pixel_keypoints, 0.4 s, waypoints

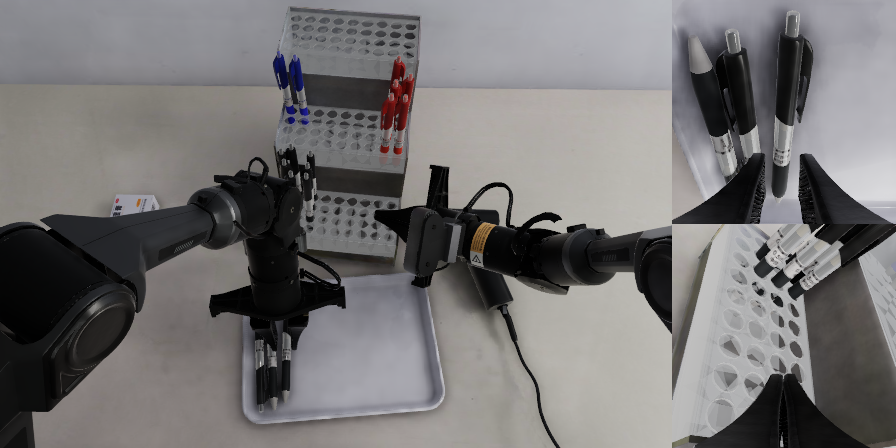R 71 -11 761, -78 -21 59, 13 -98 -18, 0. L -68 148 705, 4 78 63, 100 -6 1, 19. Camera 718, -2 -52 -85

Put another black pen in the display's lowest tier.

R627523506550508508552487508 L441586526467681522435684522
